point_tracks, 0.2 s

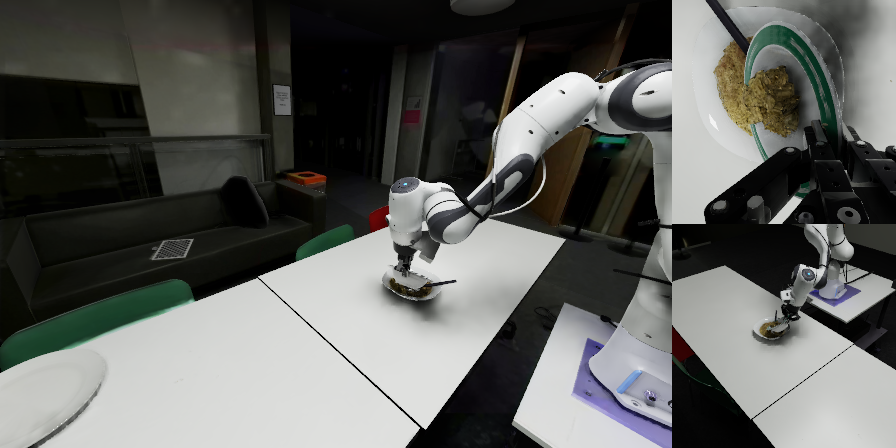R 233 159 889, 17 76 63, -53 61 -59, 12. Camera 609, 3 -93 -38
0: (405.7, 246.5, 0.813)
1: (407.8, 268.5, 0.898)
2: (404.1, 275.4, 0.880)

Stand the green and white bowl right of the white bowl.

0: (408.0, 235.2, 0.833)
1: (406.8, 262.4, 0.905)
2: (404.5, 266.0, 0.891)
